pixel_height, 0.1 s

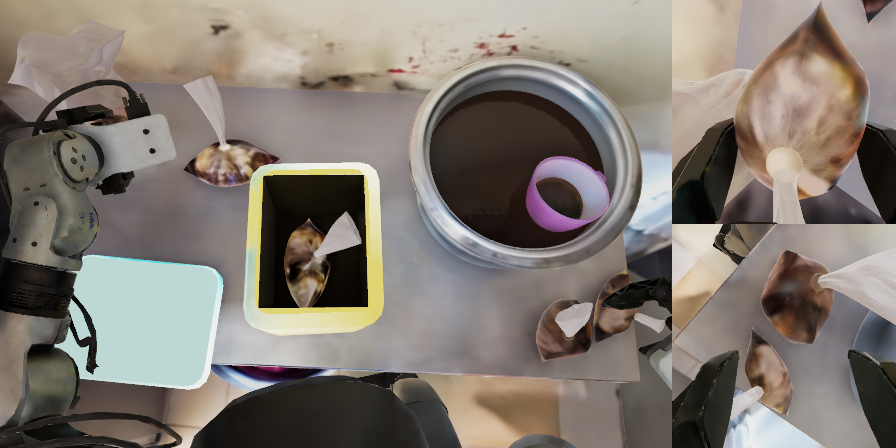R 319 551 59, -36 93 0, -62 -24 75, 60. L -265 554 273, -5 84 53, 21 53 -82, 63. Camera 662, 0 95 30, 100 0 0

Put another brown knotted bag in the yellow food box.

R631325110500500500499 L132140141502535507475
